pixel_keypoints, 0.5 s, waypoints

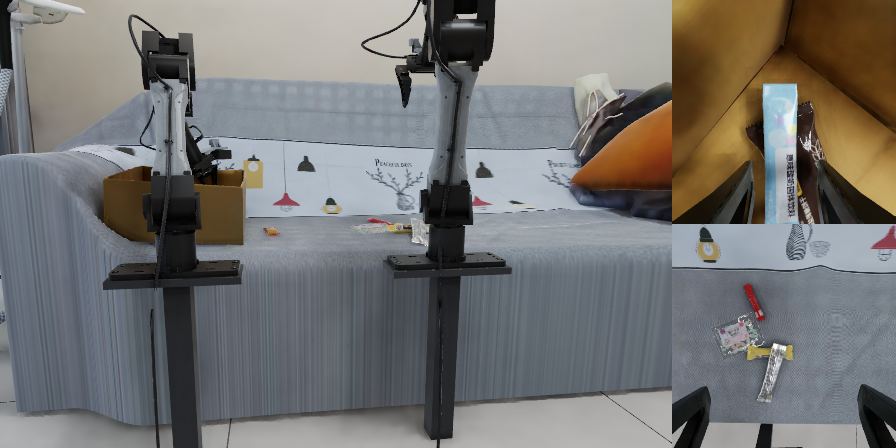R 202 -276 1069, -5 79 61, 99 -5 15, 98. L -325 -80 1215, 34 85 41, 72 5 -69, 42. Camera 226, 0 -98 -18

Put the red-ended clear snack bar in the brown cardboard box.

R599235500 L363329462388401453375401463
